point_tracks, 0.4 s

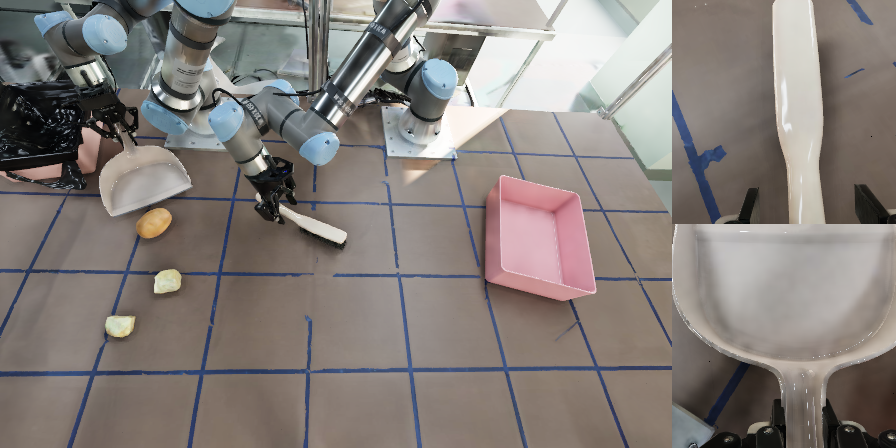R -616 -241 937, 14 76 64, -85 42 -31, 27. L -134 -33 877, 30 61 74, -40 78 -48, 66. Camera 820, 8 -50 -86
0: (104.0, 102.4, 0.861)
1: (137.1, 140.2, 0.945)
2: (120.2, 145.7, 0.930)
10: (268.0, 181.7, 0.789)
11: (280.2, 224.3, 0.856)
12: (294.8, 200.7, 0.898)

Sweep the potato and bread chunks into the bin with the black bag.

0: (103.9, 102.3, 0.861)
1: (132.1, 141.7, 0.940)
2: (125.0, 144.0, 0.934)
10: (268.3, 183.1, 0.793)
11: (286.0, 216.2, 0.877)
12: (289.7, 210.2, 0.887)
